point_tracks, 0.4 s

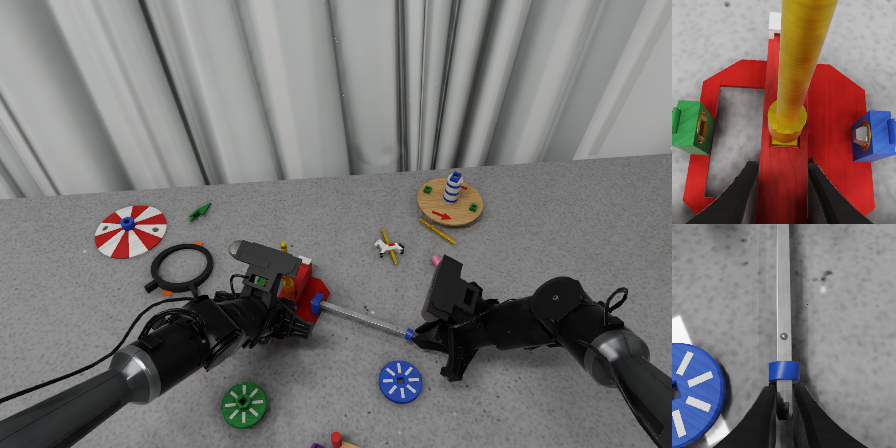R 126 162 688, -59 34 73, 37 -69 62, 8. L -83 127 725, 24 6 97, 93 28 -25, 22. Camera 654, 0 -66 -75
0: (493.4, 321.1, 0.600)
1: (421.4, 345.2, 0.680)
2: (426.3, 329.1, 0.697)
10: (248.1, 317.9, 0.609)
11: (293.7, 312.2, 0.720)
12: (268.7, 303.3, 0.730)

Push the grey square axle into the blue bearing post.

0: (483.0, 317.8, 0.604)
1: (413.5, 339.3, 0.686)
2: (417.2, 327.7, 0.698)
10: (248.3, 317.8, 0.608)
11: (287.2, 309.8, 0.722)
12: (275.2, 305.6, 0.727)
